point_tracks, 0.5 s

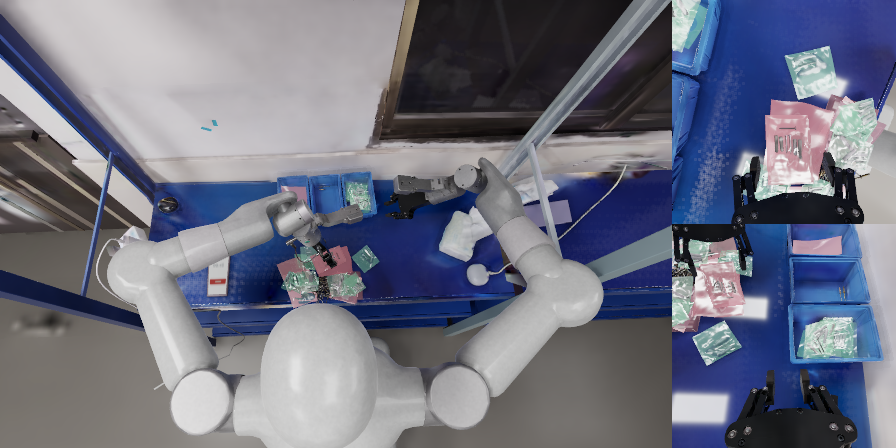R 159 -44 1145, -71 26 66, -11 -96 26, 28. L -25 82 1141, 29 37 88, 42 78 -46, 71. Camera 1163, 0 -36 -93
0: (426.2, 196.1, 1.066)
1: (392.0, 216.6, 1.138)
2: (389.6, 200.9, 1.151)
10: (313.3, 238.4, 1.035)
11: (334.0, 265.2, 1.120)
12: (321.2, 239.8, 1.162)

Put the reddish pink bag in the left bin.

0: (426.0, 196.4, 1.066)
1: (391.9, 216.8, 1.139)
2: (389.5, 201.3, 1.152)
10: (314.8, 238.5, 1.038)
11: (335.1, 265.5, 1.123)
12: (322.3, 240.1, 1.165)
